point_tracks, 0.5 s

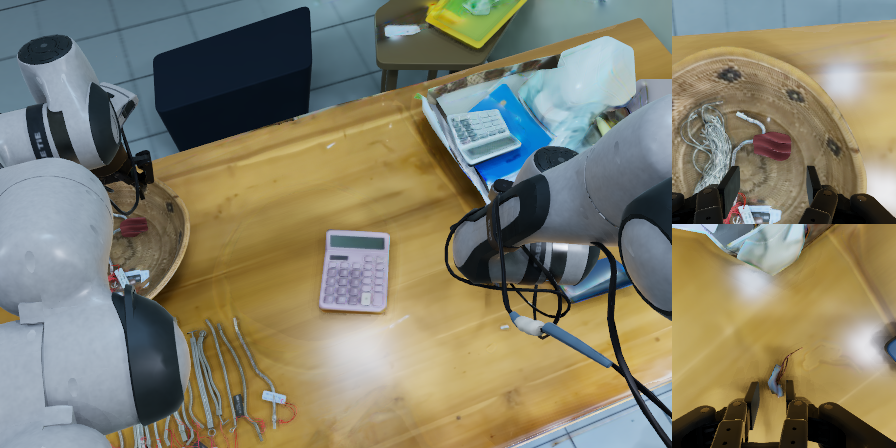R 287 98 1121, -1 51 86, 95 26 -14, 27. L -373 -45 1108, 0 51 86, 95 -26 16, 60. Camera 1039, 0 -51 -86
0: (514.9, 247.3, 1.018)
1: (484.6, 275.7, 1.125)
2: (510.8, 283.0, 1.118)
10: (101.9, 157.1, 1.005)
11: (146.3, 192.3, 1.114)
12: (100.6, 203.9, 1.102)

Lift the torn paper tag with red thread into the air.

0: (513.9, 250.4, 1.024)
1: (484.2, 278.3, 1.131)
2: (510.3, 285.9, 1.124)
10: (101.9, 156.2, 1.005)
11: (146.3, 191.5, 1.115)
12: (100.6, 203.1, 1.102)
